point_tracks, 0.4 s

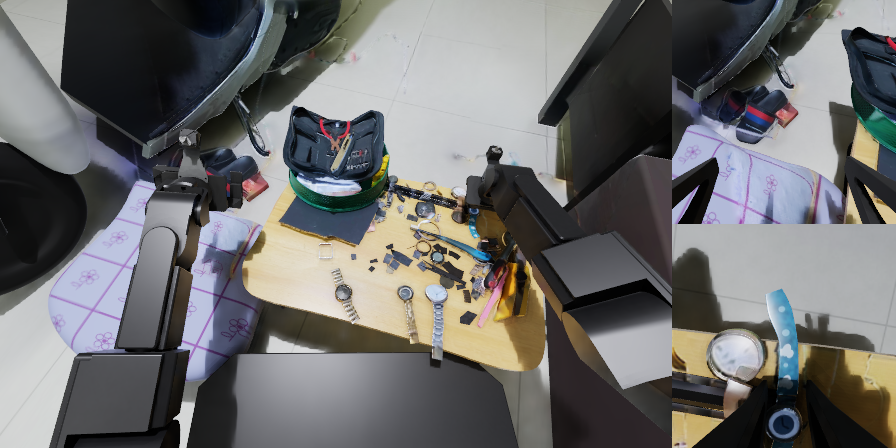R 346 -54 742, 7 17 98, 98 15 -9, 29. L -251 -93 593, -10 -45 89, 99 6 14, 99. Base. Camera 626, 0 -51 -86
0: (497.9, 188.0, 0.624)
1: (465.3, 200.7, 0.744)
2: (485.5, 203.5, 0.740)
10: (189.2, 199.5, 0.486)
11: (240.6, 179.5, 0.602)
12: (177.7, 174.3, 0.585)
base: (0.000, 0.000, 0.000)

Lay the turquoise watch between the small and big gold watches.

0: (497.5, 188.7, 0.626)
1: (471.1, 202.3, 0.744)
2: (479.3, 203.4, 0.743)
10: (189.4, 199.4, 0.486)
11: (240.8, 179.4, 0.602)
12: (177.8, 174.3, 0.585)
